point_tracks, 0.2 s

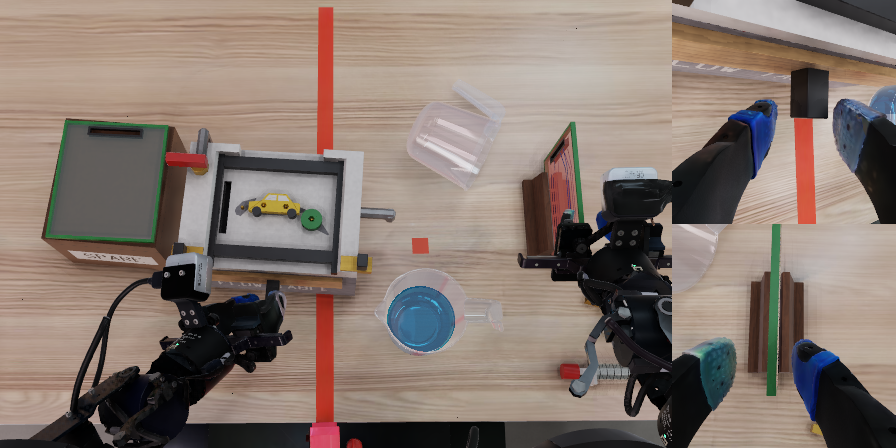R 255 -6 788, 1 -47 88, 100 0 -1, 28. L -74 83 828, 48 -39 78, 82 -12 -56, 29. Camera 896, 0 -29 -96
0: (622.2, 280.8, 0.682)
1: (561.2, 218.0, 0.788)
2: (607.6, 218.0, 0.787)
10: (198.3, 360.1, 0.734)
11: (285.2, 299.5, 0.814)
12: (250.4, 302.3, 0.842)

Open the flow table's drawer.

0: (622.2, 280.6, 0.682)
1: (560.9, 217.8, 0.788)
2: (607.8, 217.7, 0.787)
10: (203.8, 356.3, 0.739)
11: (289.4, 295.2, 0.818)
12: (254.5, 297.9, 0.846)
